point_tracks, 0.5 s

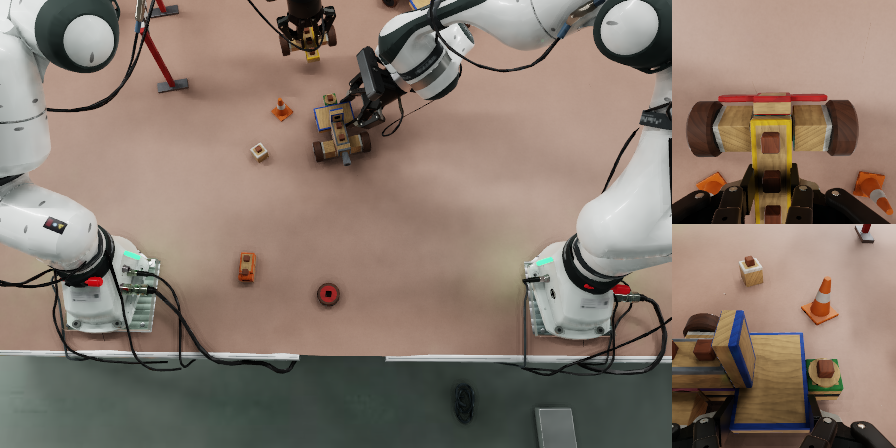R 28 -277 1235, -69 34 64, -22 -94 27, 64. L -64 -440 1196, 4 37 93, 97 -22 4, 31. Camera 1123, 0 -31 -95
0: (383.0, 89.2, 1.159)
1: (351.0, 128.7, 1.224)
2: (343.4, 99.4, 1.246)
10: (304.6, 4.7, 1.084)
11: (320.0, 41.1, 1.197)
12: (299.5, 45.4, 1.195)

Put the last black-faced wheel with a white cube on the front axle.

0: (382.8, 89.1, 1.158)
1: (349.0, 121.6, 1.229)
2: (345.0, 106.1, 1.241)
10: (319.4, 25.4, 1.058)
11: (326.8, 60.7, 1.172)
12: (318.6, 62.5, 1.171)
